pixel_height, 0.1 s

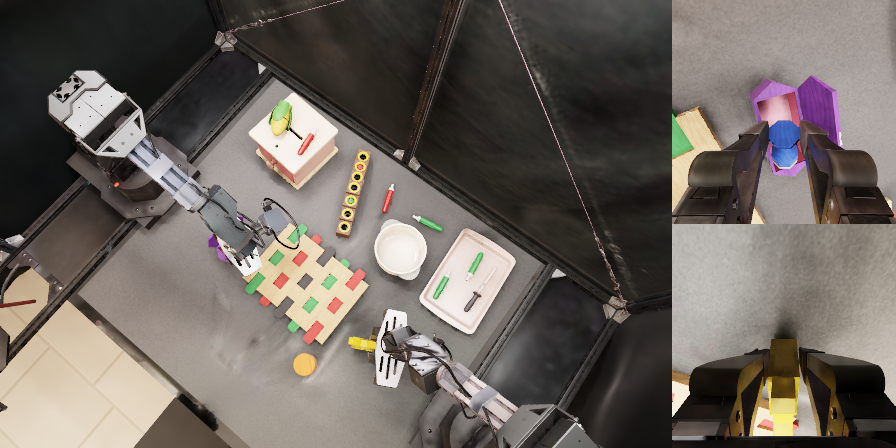R 72 1082 47, -25 97 5, -17 1 -98, 21. L -248 1052 268, -26 95 20, -49 -30 82, 24. Camera 1107, -1 96 29, 100 1 0

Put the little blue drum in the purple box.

R373346022501499499479 L231245053500500501476
